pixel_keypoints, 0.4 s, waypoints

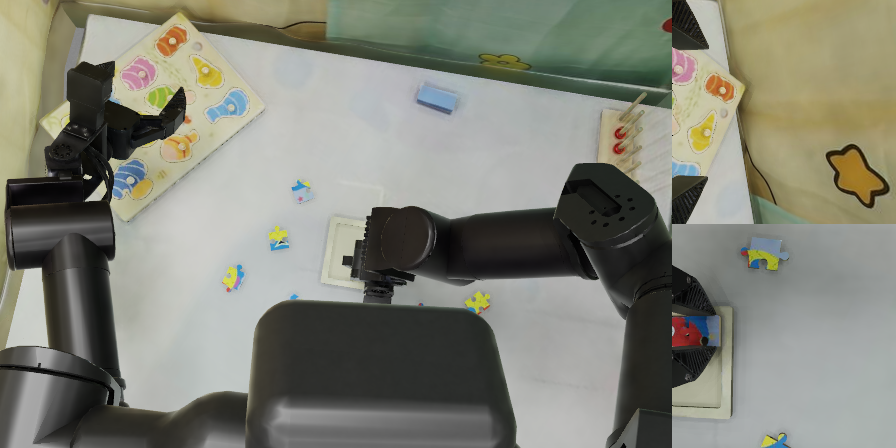R 63 78 1312, 0 15 99, -99 -14 2, 27. L -271 -218 1232, 29 -65 71, 93 36 -6, 103. Camera 1331, 0 -15 -99

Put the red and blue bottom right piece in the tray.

R544562501549576501529572501
